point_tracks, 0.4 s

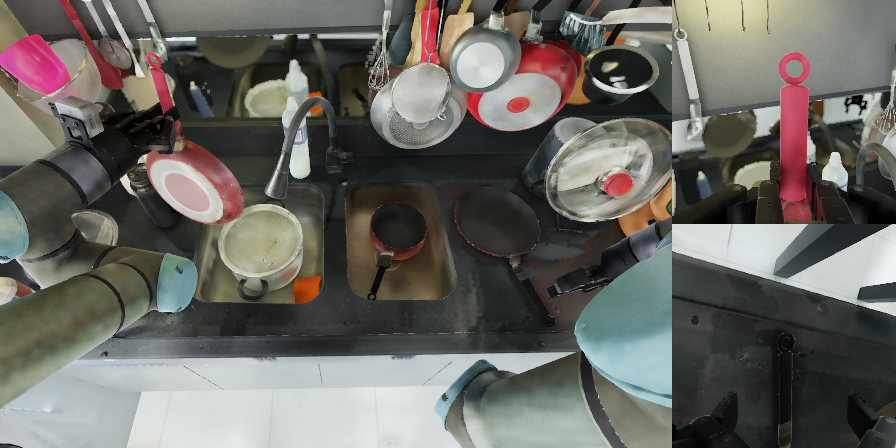R 468 135 713, -26 50 82, -94 6 -34, 88. L -292 -191 604, 32 -66 68, 94 30 -15, 22. Camera 922, 0 -55 -83
0: (620.9, 266.7, 0.615)
1: (584.5, 287.3, 0.731)
2: (546.5, 293.8, 0.695)
10: (114.1, 148.7, 0.522)
11: (177.2, 116.5, 0.601)
12: (155.8, 110.2, 0.607)

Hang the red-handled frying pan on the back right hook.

0: (620.8, 266.5, 0.615)
1: (584.5, 287.3, 0.731)
2: (546.4, 293.6, 0.695)
10: (133.8, 98.3, 0.541)
11: (179.8, 69.2, 0.623)
12: (169.2, 66.9, 0.624)
